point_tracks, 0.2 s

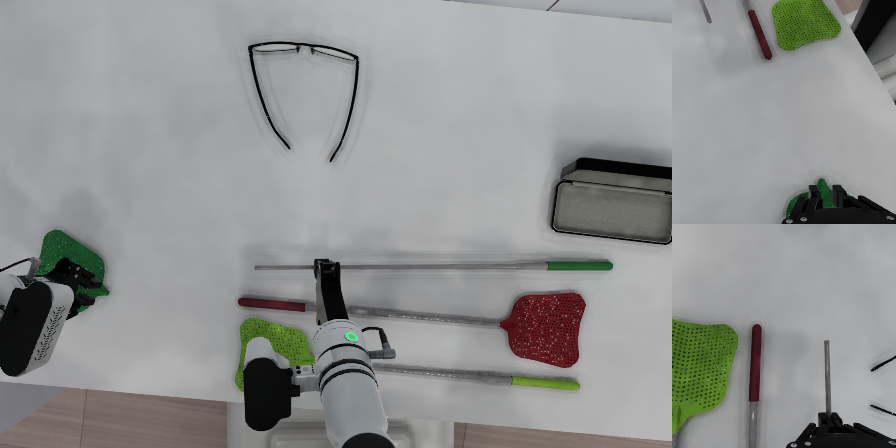R -18 57 803, -15 -50 86, 6 -87 -49, 4. L -332 90 832, 27 6 96, -41 91 6, 19. Camera 860, -2 5 -100
0: (335.6, 327.6, 0.701)
1: (321.6, 276.0, 0.809)
2: (322.5, 260.4, 0.797)
10: (19.9, 296.3, 0.716)
11: (82.1, 304.3, 0.833)
12: (93.3, 278.2, 0.831)

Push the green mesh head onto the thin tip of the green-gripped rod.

0: (335.6, 327.5, 0.701)
1: (321.7, 274.6, 0.808)
2: (322.5, 261.7, 0.798)
10: (24.9, 297.6, 0.721)
11: (85.5, 306.0, 0.838)
12: (97.1, 279.5, 0.835)
